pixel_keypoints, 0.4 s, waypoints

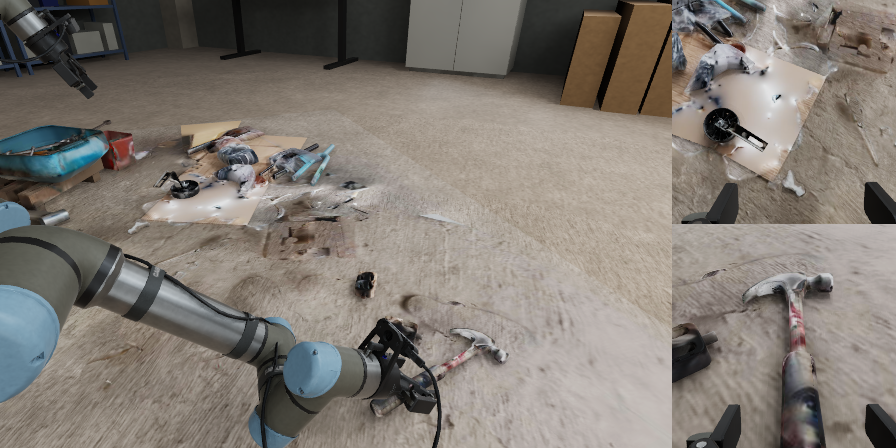R 160 302 791, 67 30 68, 54 42 -73, 88. L -665 -358 1116, 45 65 61, 38 48 -79, 87. Camera 688, 0 -86 -50

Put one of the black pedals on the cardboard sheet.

R546709480565688483604745481 L221247500258313497261299503
